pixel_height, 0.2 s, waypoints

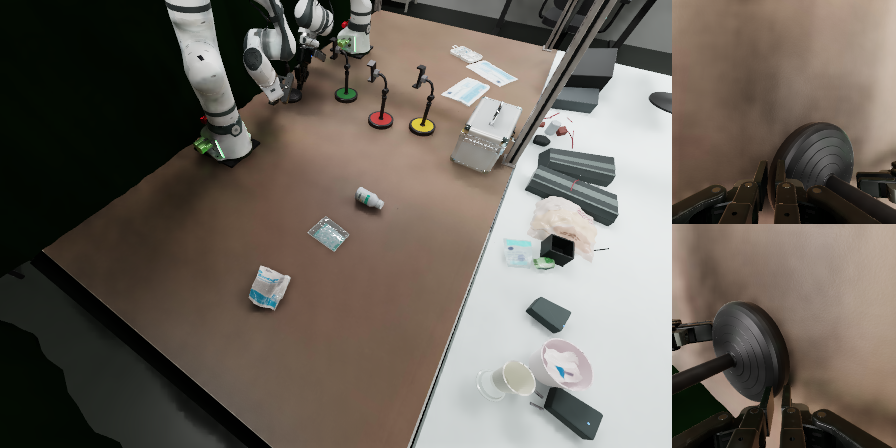R -260 735 1245, 7 78 62, -30 61 -73, 11. L -175 743 1351, -20 82 -53, -29 -57 -77, 11. Camera 765, 1 82 57, 100 -1 0

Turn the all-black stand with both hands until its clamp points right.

R282099021499500500499 L299088021499497501499
